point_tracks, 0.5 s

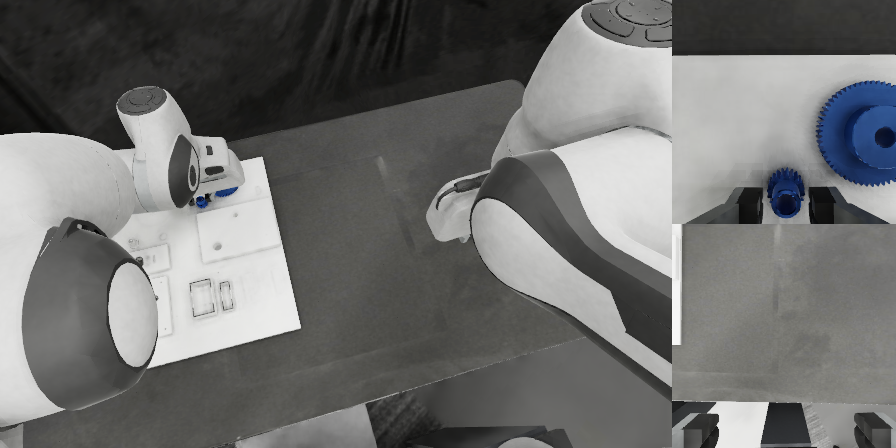R 201 -2 525, 3 46 89, 96 -27 11, 77. L -275 -51 867, 1 45 89, 97 -23 11, 25. Camera 790, -1 -43 -90
0: (539.9, 165.1, 0.418)
1: (464.2, 233.3, 0.520)
2: (537.3, 211.7, 0.530)
10: (179.7, 164.5, 0.760)
11: (210.6, 196.0, 0.870)
12: (188.1, 201.1, 0.865)

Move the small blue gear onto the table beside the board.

0: (539.9, 165.2, 0.419)
1: (464.1, 233.3, 0.520)
2: (537.3, 211.7, 0.531)
10: (179.7, 164.5, 0.760)
11: (209.1, 196.3, 0.870)
12: (189.6, 200.7, 0.865)
